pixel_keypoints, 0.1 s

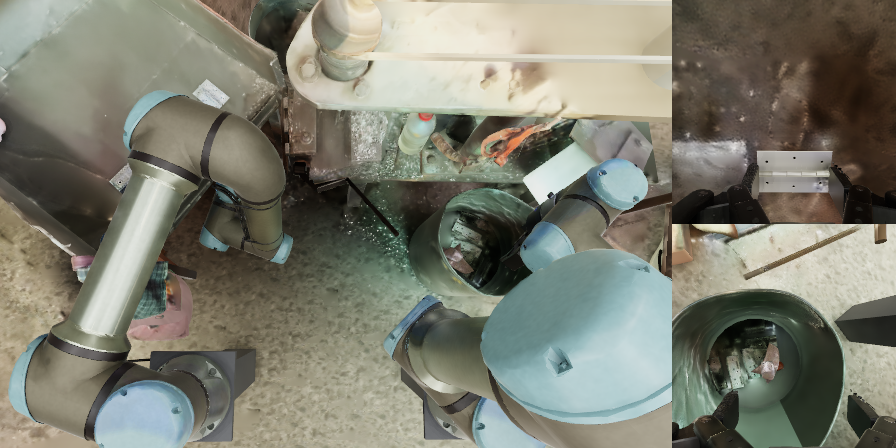R 373 46 905, -9 34 94, -62 72 -32, 87. L -286 -102 1339, -13 -4 99, -93 34 -10, 60. Camera 1351, 2 -19 -98

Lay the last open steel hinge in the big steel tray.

R708504500691503501664563499 L410456445398462446420450451
